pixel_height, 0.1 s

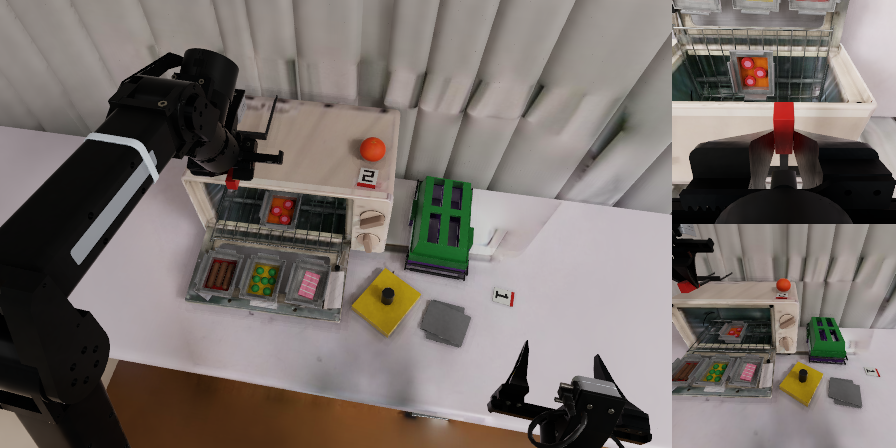R 284 569 159, 22 7 97, -97 3 22, 84. L -158 543 446, 5 90 43, -99 -1 12, 16. Camera 793, 0 84 53, 100 0 0

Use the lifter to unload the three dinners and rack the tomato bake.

L240162245500501499486
